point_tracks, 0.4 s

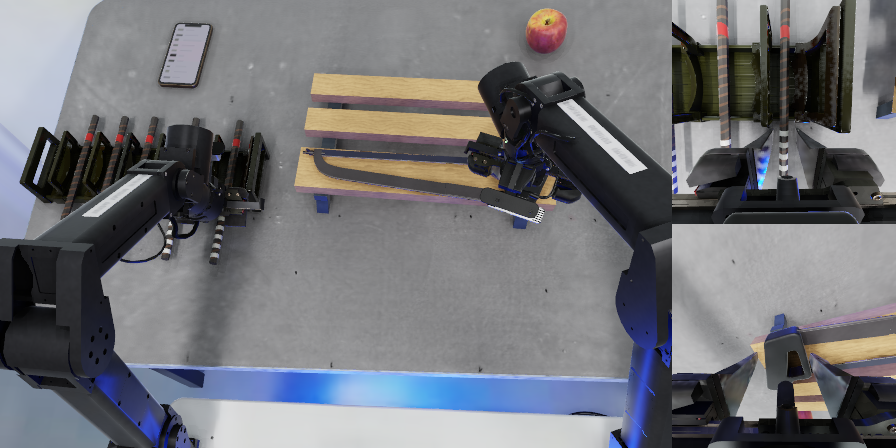R 284 -63 855, 28 28 92, -87 -34 36, 75. L -187 -19 945, 10 13 99, 99 4 -11, 32. Camera 863, -9 -41 -91
0: (528.3, 150.0, 0.745)
1: (557.6, 191.9, 0.838)
2: (495.1, 172.0, 0.872)
10: (197.9, 200.4, 0.826)
11: (237.9, 213.1, 0.942)
12: (207.3, 211.8, 0.947)

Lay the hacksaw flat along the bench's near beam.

0: (534.3, 144.3, 0.711)
1: (563.3, 189.5, 0.805)
2: (497.1, 168.2, 0.839)
10: (187.3, 197.5, 0.784)
11: (230.4, 211.0, 0.900)
12: (198.7, 209.6, 0.906)
